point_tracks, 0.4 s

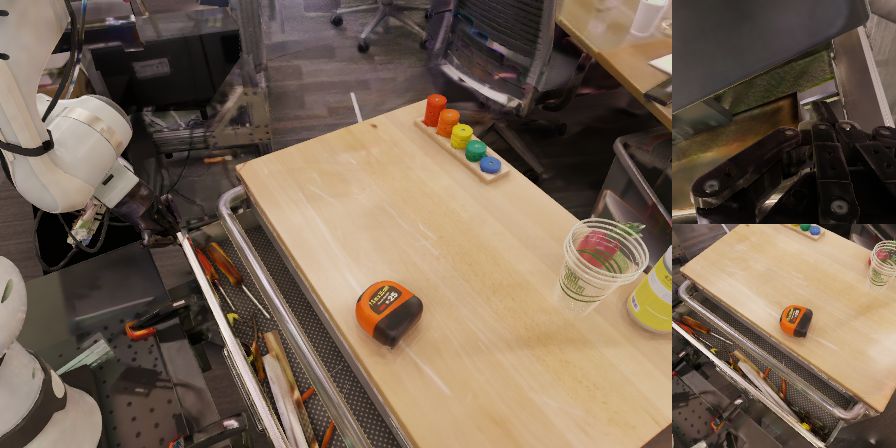R -288 38 922, 52 61 59, 5 -72 70, 0. Camera 595, 0 -67 -74
0: (138.2, 203.9, 0.850)
1: (184.6, 247.7, 0.915)
2: (187.4, 239.9, 0.929)

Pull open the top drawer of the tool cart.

0: (134.6, 195.8, 0.839)
1: (177.2, 242.1, 0.909)
2: (179.8, 234.4, 0.923)
